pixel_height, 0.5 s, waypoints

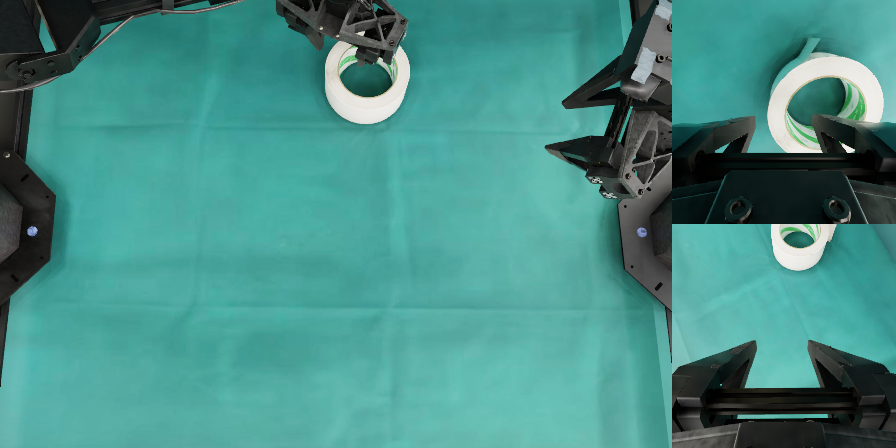R 253 595 230, -59 77 25, 41 2 91, 52. L 18 705 373, 3 100 1, 90 -2 -44, 51. Camera 773, 2 98 20, 100 -2 0

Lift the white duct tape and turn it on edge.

R564125178500500500501 L336063030499499503501
